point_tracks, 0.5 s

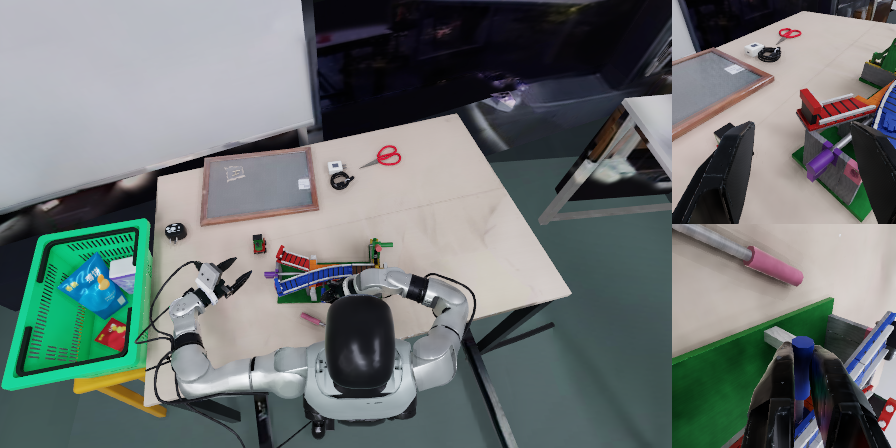R -28 202 1062, -69 37 63, -73 -33 -60, 11. L -244 111 1011, 65 -56 52, 75 55 -36, 53. Camera 1095, -2 -51 -86
0: (357.6, 287.1, 0.986)
1: (329.8, 300.3, 1.071)
2: (321.2, 297.8, 1.052)
10: (202.1, 297.7, 0.949)
11: (250.4, 275.7, 0.998)
12: (231.3, 258.8, 1.024)

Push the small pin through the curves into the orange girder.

0: (357.4, 284.5, 0.990)
1: (328.3, 297.5, 1.071)
2: (322.8, 295.8, 1.059)
10: (202.1, 297.8, 0.949)
11: (250.4, 275.7, 0.998)
12: (231.3, 258.9, 1.024)
